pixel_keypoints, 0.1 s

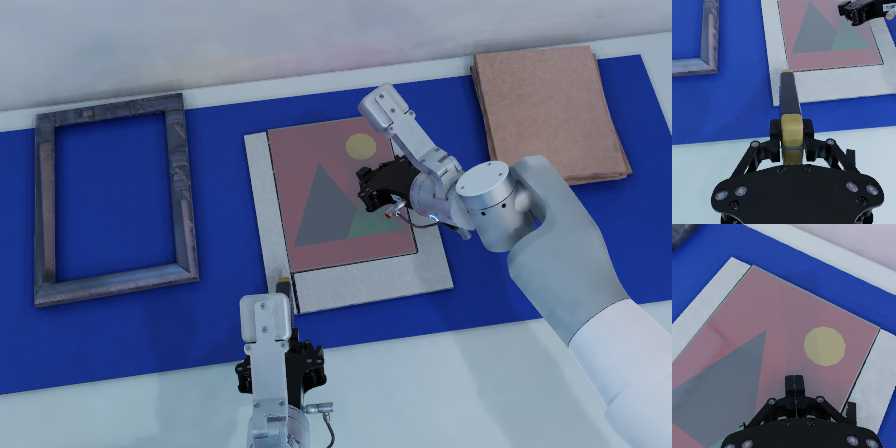R 39 -62 1147, -51 -18 84, 73 -62 31, 0. L -57 127 944, -3 -45 89, 99 -10 -1, 19. Camera 1013, 0 -46 -89

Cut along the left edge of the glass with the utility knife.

R584451501525440501538422502 L442785489454675491436678491
